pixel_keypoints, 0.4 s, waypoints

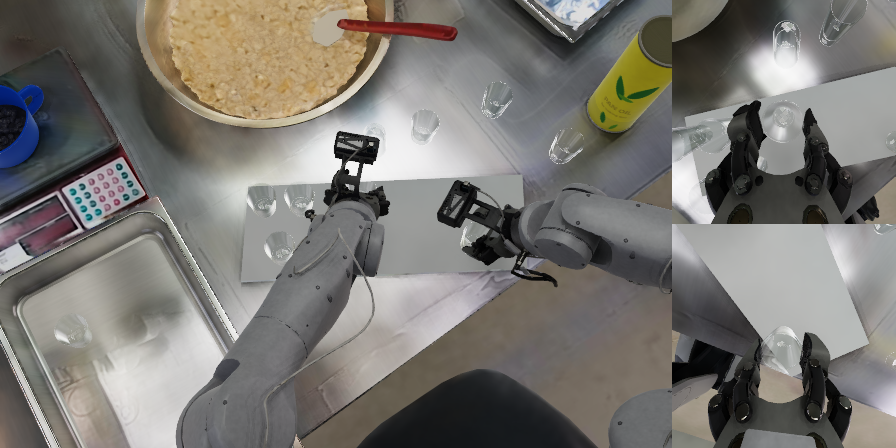R 236 22 1167, -37 8 92, 49 -83 27, 54. L 44 -60 1190, 12 -37 92, 98 17 -6, 53. Camera 1194, 0 -31 -95

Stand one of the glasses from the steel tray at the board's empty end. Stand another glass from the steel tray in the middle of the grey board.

R682514512635533516643509506 L519490513534455513515451511
